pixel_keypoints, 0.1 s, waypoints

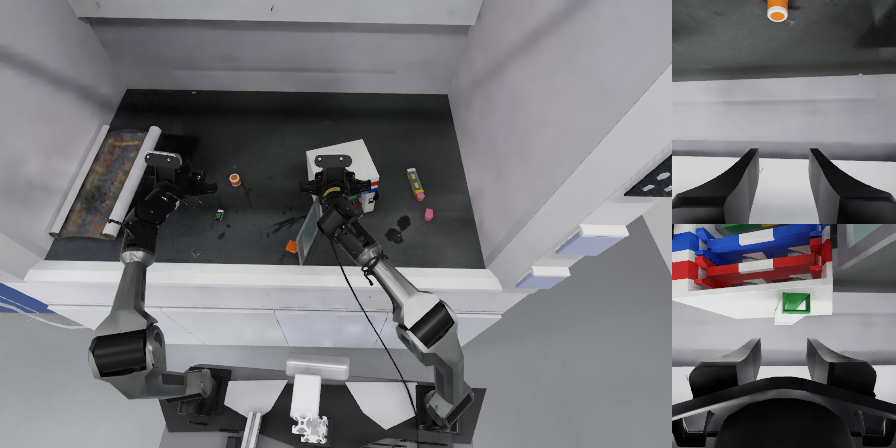R -4 -124 897, -3 -52 85, -100 2 -2, 41. L -349 -134 905, 15 -57 81, -99 -14 8, 37. Camera 940, 1 -51 -86

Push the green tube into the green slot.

R496454492513417486485415490 L335455499348417500373422499
